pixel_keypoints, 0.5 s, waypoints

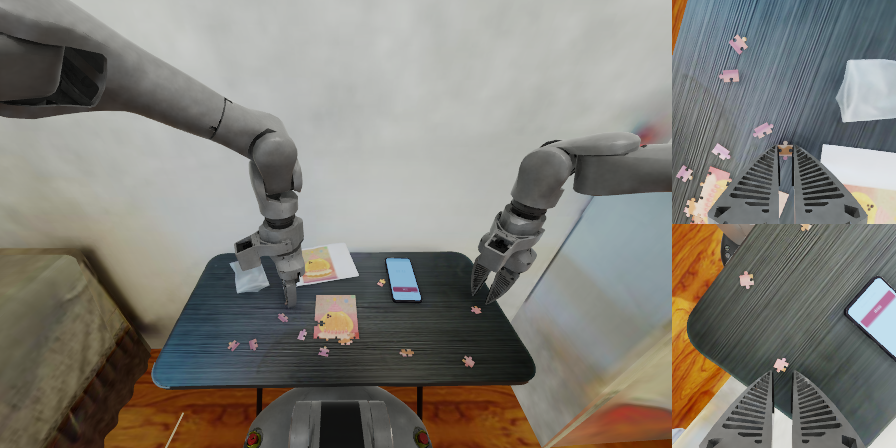R 355 169 655, -2 81 59, -65 -46 61, 24. L -114 186 676, -1 81 59, -36 -56 75, 17. Base. Camera 576, 1 -81 -59

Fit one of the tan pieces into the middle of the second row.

R664550500656615496636595503 L471580437477625440470639448 B500500500
